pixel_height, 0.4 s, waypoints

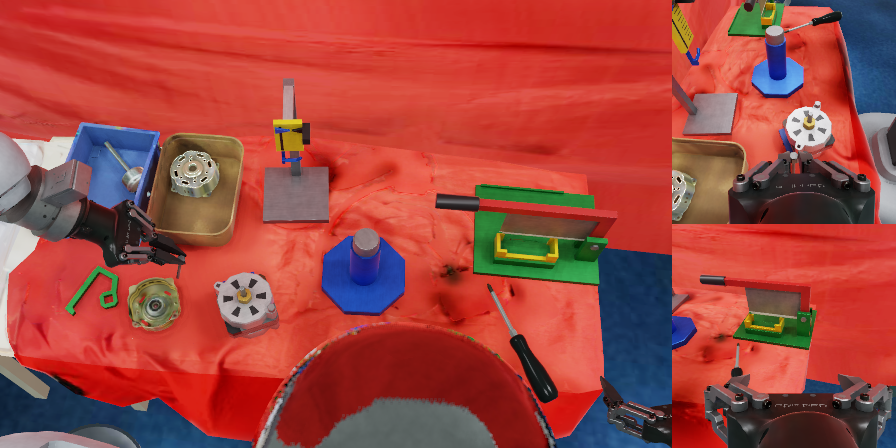R 401 967 285, -13 58 81, 99 3 14, 102. L -222 963 449, 63 78 2, 1 2 -100, 11. Camera 1107, 0 89 46, 100 0 0

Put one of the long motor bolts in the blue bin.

L108205153504519568489
